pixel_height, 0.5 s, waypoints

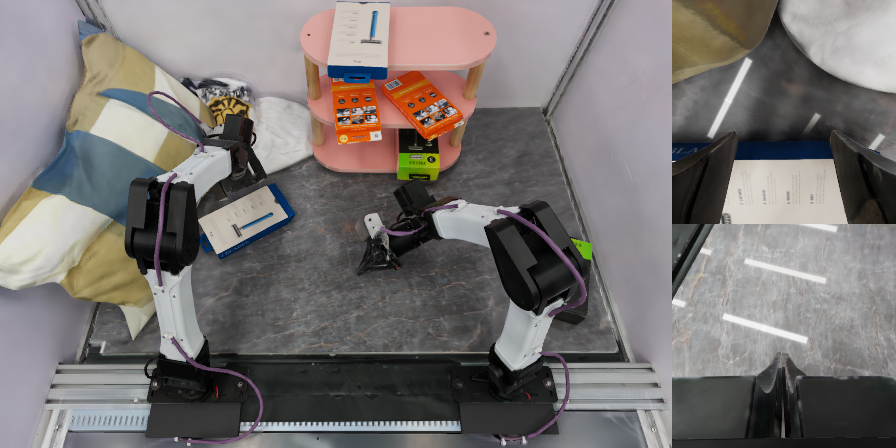R 27 879 405, -87 40 -30, -32 2 95, 0. L -270 898 644, -27 85 46, 85 0 52, 76. Camera 944, -3 86 51, 100 3 0

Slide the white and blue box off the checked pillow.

R359268079499496507500 L249203031503515505501
